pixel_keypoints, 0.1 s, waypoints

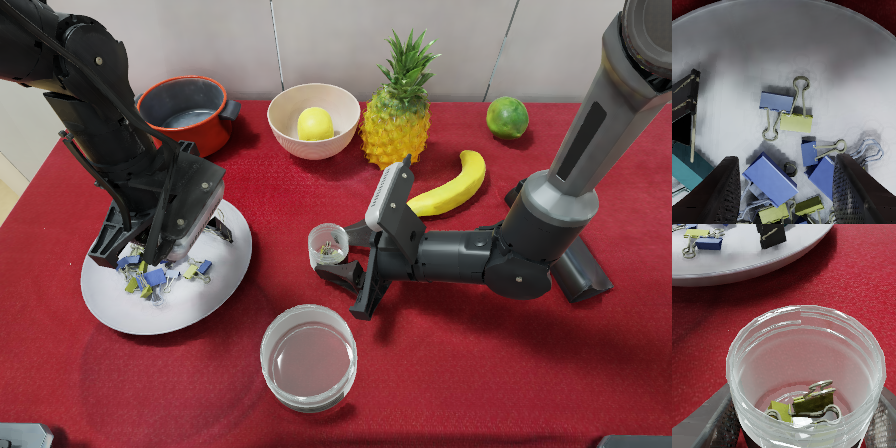R -4 39 507, -84 1 55, 35 -75 56, 51. L -189 17 454, 5 62 78, -26 76 -59, 39. Camera 458, -1 -59 -81

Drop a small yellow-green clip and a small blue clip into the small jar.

R583551498487575503506515496 L290415507323554507348501502
